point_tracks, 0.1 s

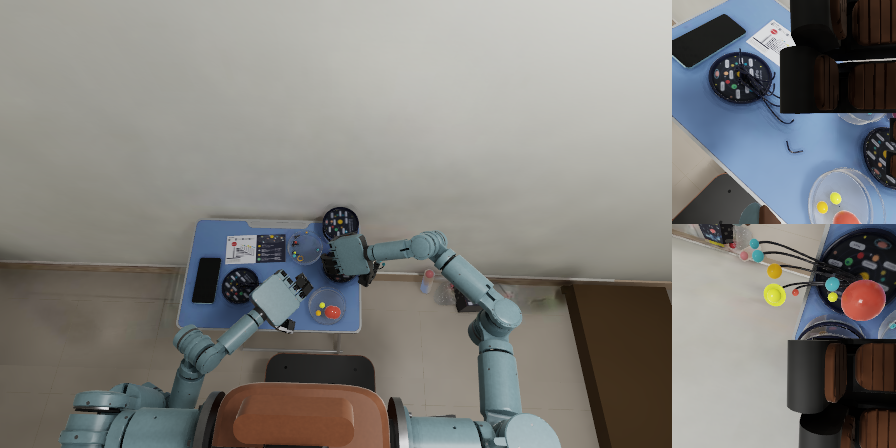R 69 104 1185, 51 -15 85, 85 25 -47, 136, tips -79 -45 123, -121 -198 98, -97 -211 92, -14 -81 61, 5 -92 53. L -143 223 1097, -35 34 88, 38 -81 46, 97, tips -78 62 115, -97 170 112, -73 184 109, -12 82 61, 8 92 53. Camera 1285, 2 -42 -91
0: (338.7, 267.3, 1.083)
1: (336.9, 250.7, 1.221)
2: (381.6, 265.4, 1.148)
3: (-0.079, -0.045, 0.123)
4: (-0.121, -0.198, 0.098)
5: (-0.097, -0.211, 0.092)
6: (-0.014, -0.081, 0.061)
7: (0.005, -0.092, 0.053)
10: (296.8, 295.2, 0.992)
11: (294.5, 284.5, 1.124)
12: (276.6, 321.5, 1.071)
13: (-0.078, 0.062, 0.115)
14: (-0.097, 0.170, 0.112)
15: (-0.073, 0.184, 0.109)
16: (-0.012, 0.082, 0.061)
17: (0.008, 0.092, 0.053)

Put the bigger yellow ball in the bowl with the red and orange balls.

done
